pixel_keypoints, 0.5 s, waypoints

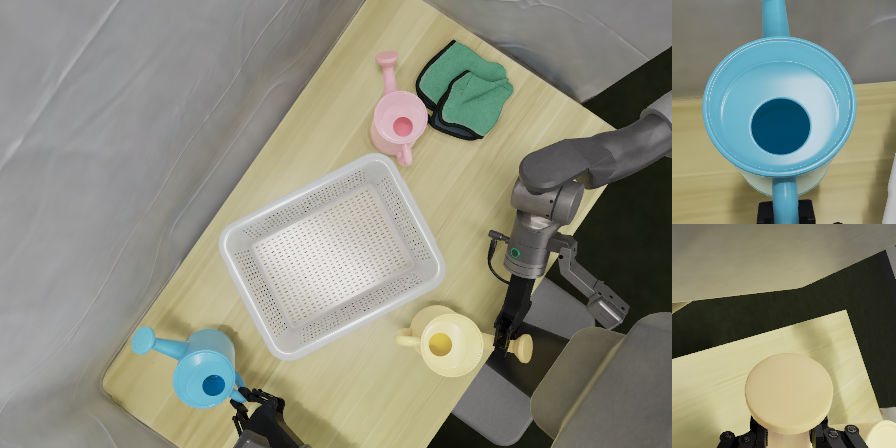R 263 187 820, -7 88 46, -59 33 -73, 25. L -156 284 862, -69 -48 54, 59 -81 3, 15. Camera 1042, 0 -5 -100

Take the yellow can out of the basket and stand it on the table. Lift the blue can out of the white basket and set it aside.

R677585591665670573660678597 L441825528406746543399760544
